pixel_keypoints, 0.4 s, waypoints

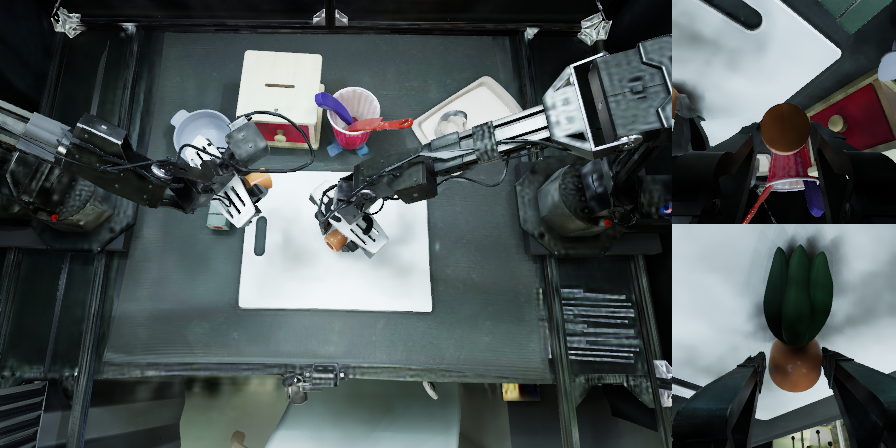R 0 29 757, -20 42 88, 70 69 -18, 37. L -139 -74 702, 43 -13 89, -59 -79 17, 36. Camera 775, 1 -26 -97

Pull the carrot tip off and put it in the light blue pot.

R515482511498520505505530514 L346385519393392517398405525
